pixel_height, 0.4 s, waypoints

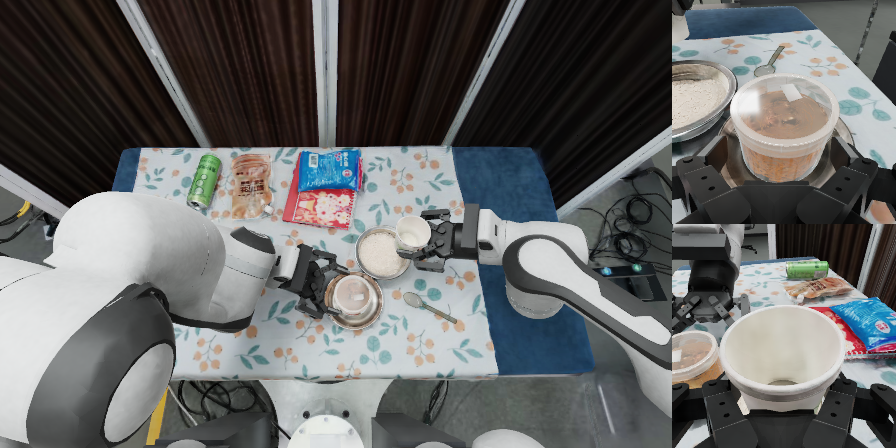R 162 763 286, -89 41 20, 22 0 98, 59. L 27 842 184, 84 51 -19, -22 0 -98, 85. Camera 882, 1 92 39, 100 -2 0

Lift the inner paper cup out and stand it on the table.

R405238118500500500499 L332278121495503481501
